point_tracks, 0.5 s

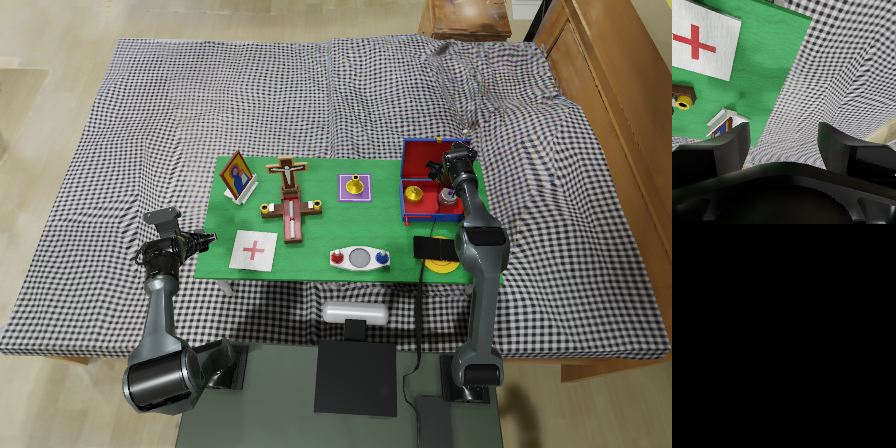R 347 -116 1208, 19 18 97, -77 -59 26, 68. L -370 48 976, -17 -4 98, -95 25 -16, 61. Camera 1347, 2 -47 -88
0: (452.7, 174.5, 1.092)
1: (461.1, 194.5, 1.196)
2: (436.9, 178.3, 1.219)
10: (175.9, 248.1, 0.858)
11: (170.4, 247.6, 0.970)
12: (203.4, 239.1, 0.982)

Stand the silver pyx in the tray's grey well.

0: (454.5, 176.2, 1.090)
1: (463.9, 197.4, 1.191)
2: (439.4, 181.5, 1.218)
10: (175.9, 248.2, 0.858)
11: (170.3, 247.6, 0.970)
12: (203.6, 239.0, 0.982)
